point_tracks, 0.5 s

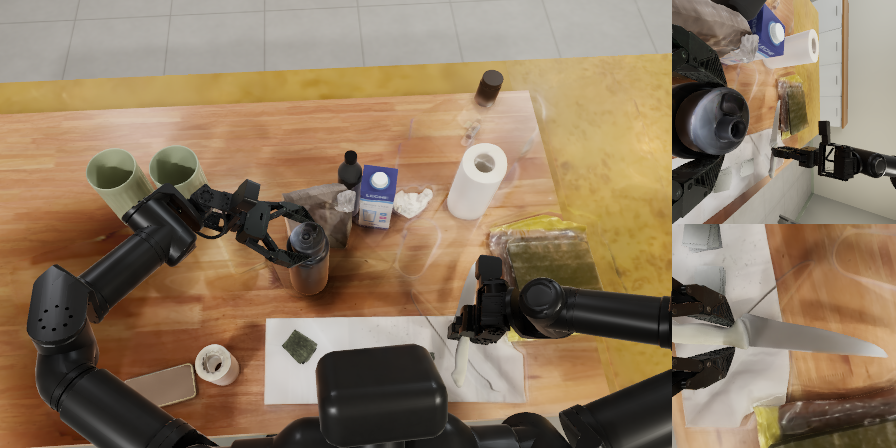R 293 262 1174, 0 43 90, 99 15 -7, 28. L -45 40 1103, 88 30 37, -11 89 -44, 74. Camera 1235, 0 -43 -90
0: (478.1, 325.6, 1.066)
1: (454.3, 337.1, 1.175)
2: (475.2, 340.6, 1.172)
10: (262.5, 226.1, 1.059)
11: (311.9, 262.8, 1.082)
12: (317.5, 223.2, 1.124)

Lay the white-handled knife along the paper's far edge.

0: (478.1, 325.6, 1.065)
1: (460.3, 338.2, 1.174)
2: (469.1, 339.7, 1.173)
10: (262.6, 222.2, 1.050)
11: (313.6, 254.5, 1.077)
12: (318.2, 222.0, 1.109)
